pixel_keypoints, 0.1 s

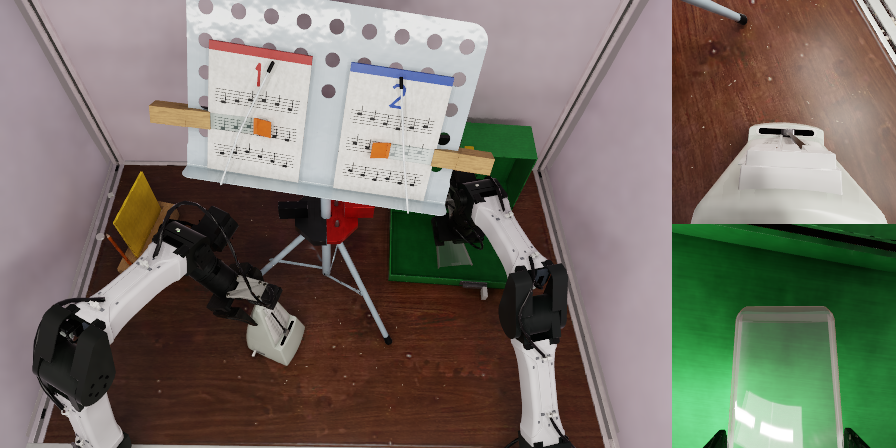R 274 37 1228, -3 38 92, 99 -8 7, 64. L -156 170 1032, 59 60 53, -36 79 -50, 60. Camera 1113, 1 -53 -85

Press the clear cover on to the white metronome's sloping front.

R617512436591532446609528447 L380577500418639510427614490
